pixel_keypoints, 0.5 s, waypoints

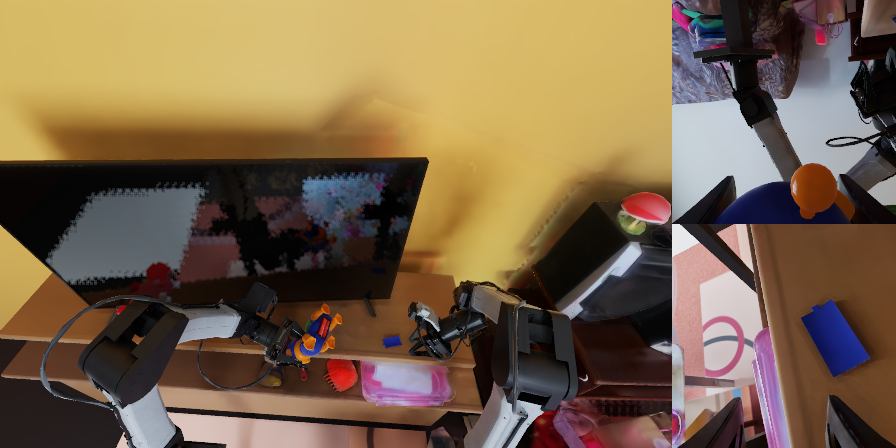R 210 326 784, -72 55 41, 21 -39 89, 42. L -71 320 715, 90 43 -9, 39 -71 59, 51. Camera 836, 2 -70 -71

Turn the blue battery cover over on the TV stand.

R614640541577680541571645535 L429661500475685485469705516
